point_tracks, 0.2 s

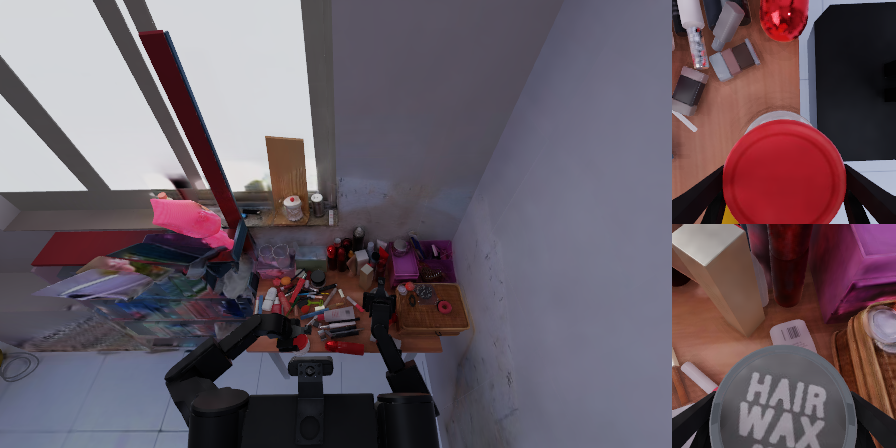R 172 295 1190, 11 -7 99, 99 8 -11, 78. L -147 449 1142, 39 59 70, -3 77 -63, 69. Camera 1241, -2 -64 -77
0: (379.8, 307.8, 1.071)
1: (366.6, 296.1, 1.196)
2: (391.1, 298.6, 1.185)
10: (281.6, 329.9, 1.058)
11: (296.5, 352.4, 1.114)
12: (299.0, 329.0, 1.171)

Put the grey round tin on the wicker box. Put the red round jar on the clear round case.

0: (394.2, 314.5, 1.050)
1: (383.6, 300.8, 1.175)
2: (405.7, 306.1, 1.159)
10: (283.8, 331.2, 1.080)
11: (297.6, 352.8, 1.138)
12: (300.6, 332.5, 1.188)
